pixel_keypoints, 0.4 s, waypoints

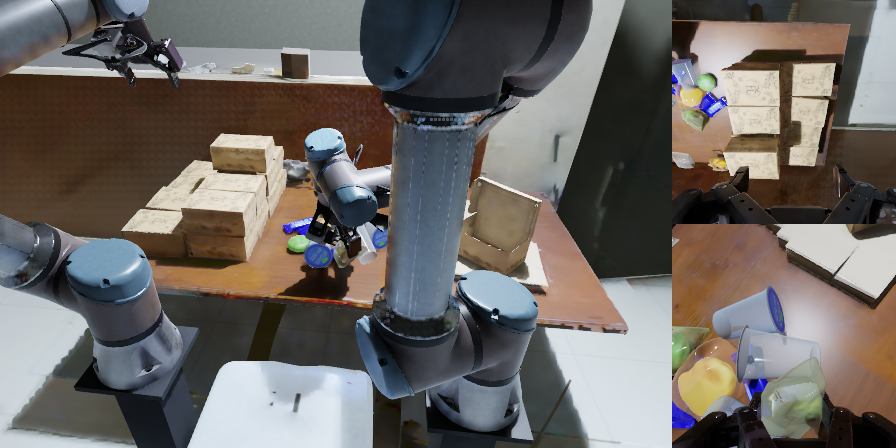R 23 51 1011, 14 65 75, 46 63 -63, 60. L -382 -295 897, 6 51 86, -99 -5 9, 88. Camera 643, 0 -85 -53

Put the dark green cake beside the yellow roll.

R500437493499479490516505495
